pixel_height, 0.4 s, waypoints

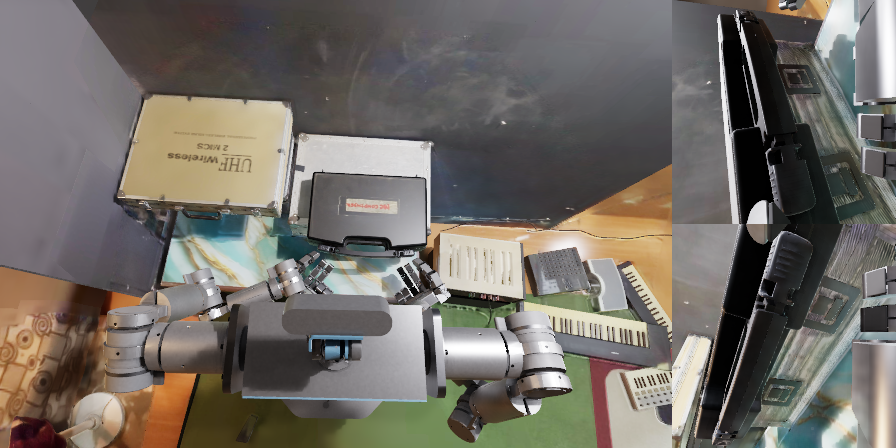R 275 1280 297, -40 -8 91, 50 -86 14, 83, tips -105 -31 155, -150 -118 152, -129 -140 153, -51 -80 43, -35 -101 42. L -42 1279 315, 56 -11 82, 54 80 -26, 82, tips -107 40 151, -143 127 148, -121 147 150, -47 84 41, -28 104 41. Camera 1482, 1 94 34, 100 -1 0

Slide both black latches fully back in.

R406263215501501500498r500500500l500500499 L326259213500500499499r500500500l500500500
